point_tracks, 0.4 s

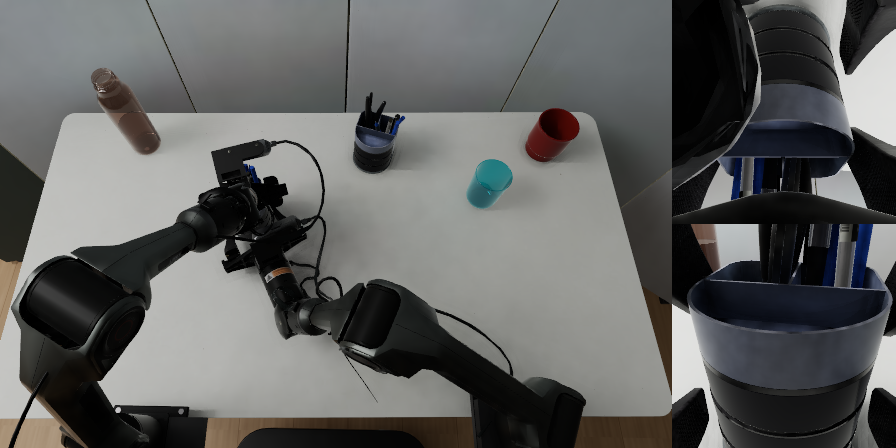R -163 -4 900, -43 -73 53, 90 -40 18, 89. L -176 -52 865, -15 -14 98, -96 25 -12, 88. Camera 863, 0 -40 -92
0: (274.6, 269.8, 0.836)
1: (226.6, 232.9, 0.890)
2: (278.5, 210.9, 0.909)
10: (239.3, 202.3, 0.748)
11: (214.1, 203.7, 0.859)
12: (270.7, 189.5, 0.871)

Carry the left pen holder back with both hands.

0: (274.7, 269.1, 0.837)
1: (230.0, 232.0, 0.894)
2: (274.6, 212.4, 0.911)
10: (239.5, 202.2, 0.748)
11: (218.0, 202.7, 0.860)
12: (267.3, 190.3, 0.871)
